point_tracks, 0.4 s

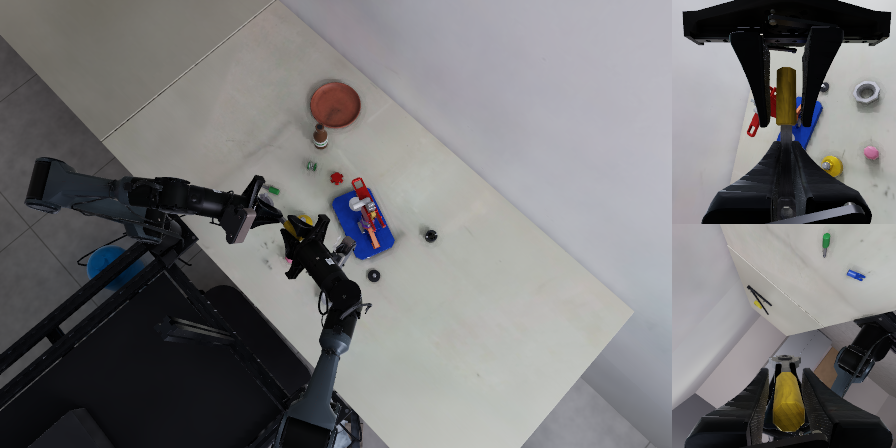R -97 6 1078, -54 -63 55, -47 77 43, 30. L -133 -17 1084, 82 17 55, -45 78 44, 10. Camera 1337, 0 -27 -96
0: (320.3, 264.7, 1.012)
1: (296.1, 218.0, 1.068)
2: (286.2, 235.8, 1.089)
10: (222.6, 205.7, 1.018)
11: (271.9, 221.3, 1.091)
12: (277.4, 210.5, 1.078)

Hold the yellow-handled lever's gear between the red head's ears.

0: (320.3, 264.6, 1.013)
1: (292.6, 223.4, 1.074)
2: (288.8, 230.6, 1.083)
10: (222.6, 205.5, 1.018)
11: (272.8, 219.5, 1.089)
12: (276.5, 212.3, 1.080)
